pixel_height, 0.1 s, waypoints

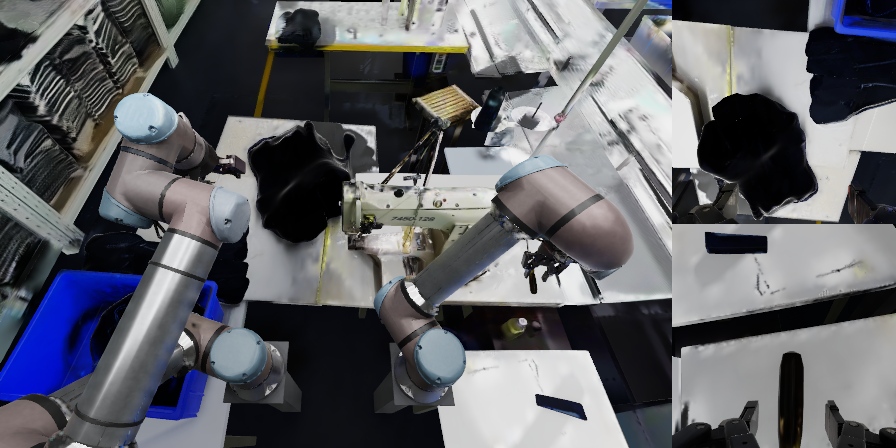R 709 1067 483, -8 94 -33, -98 -1 22, 56. L -280 581 529, 1 89 46, -100 1 -1, 87. Camera 1097, 0 83 55, 100 0 0

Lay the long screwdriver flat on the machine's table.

R544268094500500500531
